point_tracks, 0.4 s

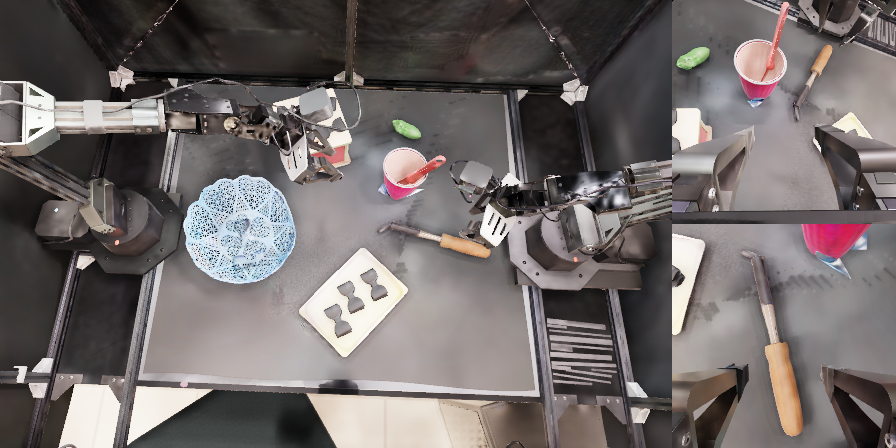R 274 -2 903, -39 21 90, 48 -78 39, 53. L -4 -116 827, 71 26 65, 19 82 -53, 53. Camera 964, 0 -33 -94
0: (511.6, 209.1, 0.796)
1: (461.6, 236.8, 0.889)
2: (474.4, 209.4, 0.917)
10: (283.8, 138.7, 0.748)
11: (337.5, 177.8, 0.807)
12: (330.2, 149.0, 0.846)

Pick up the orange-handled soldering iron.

0: (518.0, 233.7, 0.844)
1: (472.2, 258.3, 0.940)
2: (478.6, 227.7, 0.963)
10: (337.6, 89.6, 0.794)
11: (357.0, 138.7, 0.889)
12: (343.4, 112.4, 0.918)
